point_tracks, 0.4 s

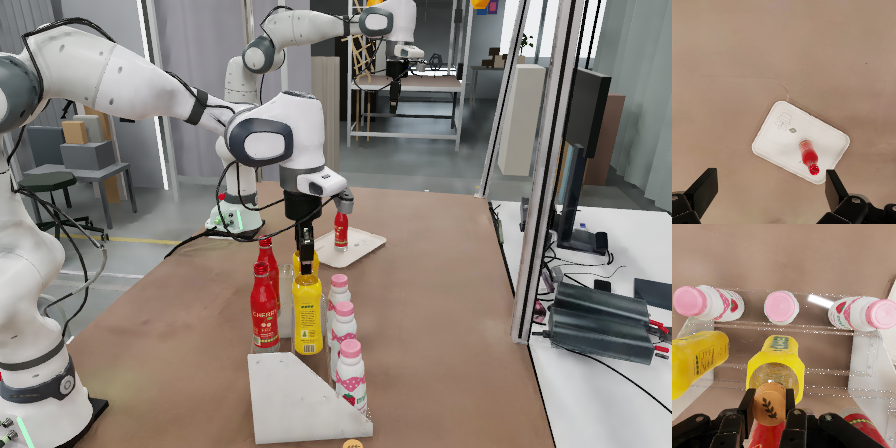R -64 87 1002, 1 92 40, 16 39 -91, 29. L 196 -384 1627, -5 93 36, -16 35 -92, 88. Camera 778, 0 -92 -39
0: (303.6, 212.6, 0.955)
1: (304.2, 260.0, 1.025)
2: (306.7, 271.0, 0.980)
10: (396.7, 75.2, 1.584)
11: (392.6, 113.9, 1.578)
12: (394.0, 109.8, 1.677)

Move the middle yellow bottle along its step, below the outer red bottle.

0: (305.4, 213.5, 0.956)
1: (306.3, 264.3, 1.011)
2: (307.3, 268.7, 0.993)
